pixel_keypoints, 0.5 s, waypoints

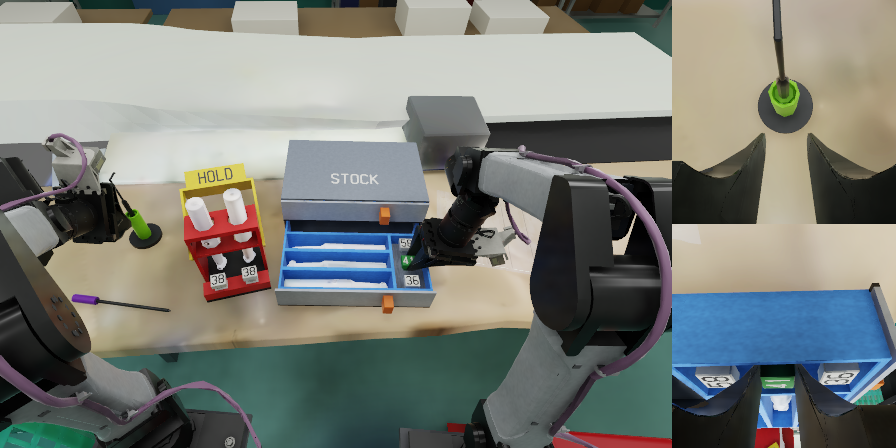R 153 72 680, -19 64 74, -1 76 -65, 23. L -415 -5 665, 2 -28 96, 100 5 0, 31. Camera 628, 2 -64 -77

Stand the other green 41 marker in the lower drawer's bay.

R604495501576536509581574492 L236527500297497500268495500
